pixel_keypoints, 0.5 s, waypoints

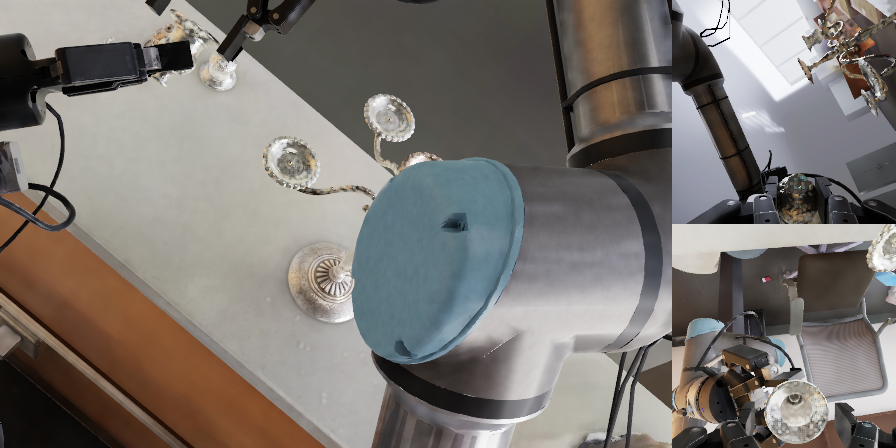R -121 -163 651, -58 82 -2, 81 57 -11, 68. L -134 -139 657, 97 -18 18, -21 -11 97, 34. Camera 847, 36 -42 -83

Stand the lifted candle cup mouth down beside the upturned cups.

R609116512497222593547301545 L195285500342255475343252526
